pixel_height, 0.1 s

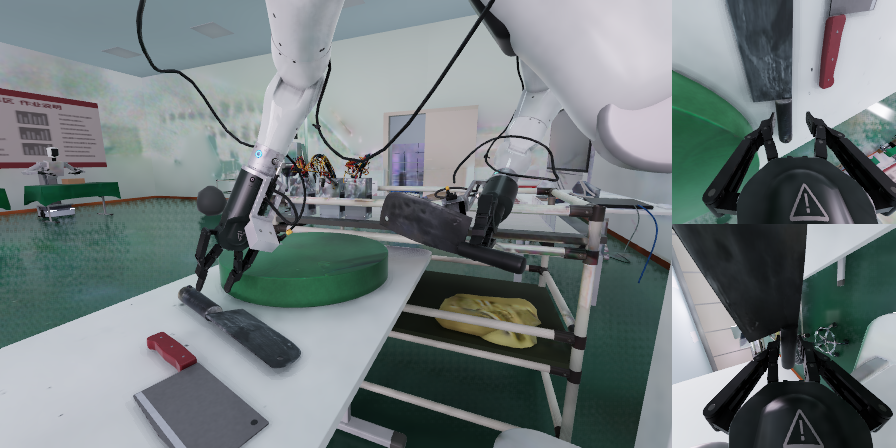R 264 162 572, -54 41 -74, 28 91 30, 31. L -247 235 588, -43 90 -6, -66 -36 -67, 54. Camera 306, 0 19 98, 100 2 0

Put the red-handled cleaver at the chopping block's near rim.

R477249144500500500469 L210282092499497494503
